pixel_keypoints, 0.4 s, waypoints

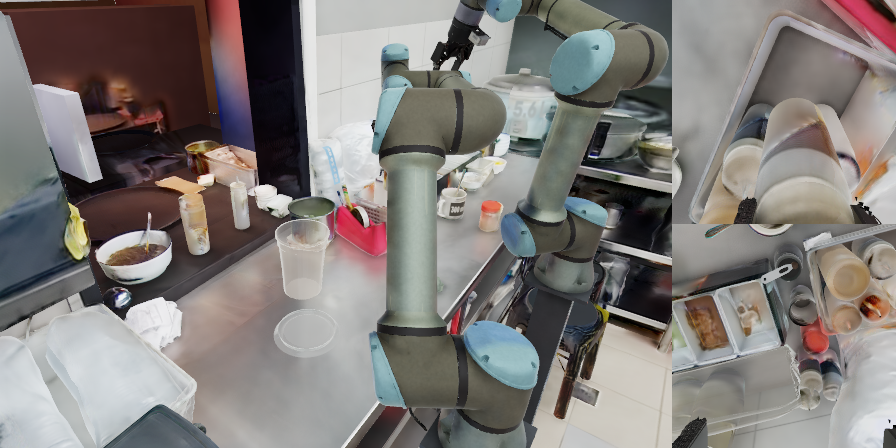R 345 -483 1393, -22 67 71, -82 27 -51, 87. L 184 -240 1381, 7 71 70, -97 -13 23, 49. Camera 732, 0 -88 -48

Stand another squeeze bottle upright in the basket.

R622222500619274502594279498 L557377532552422527561423534
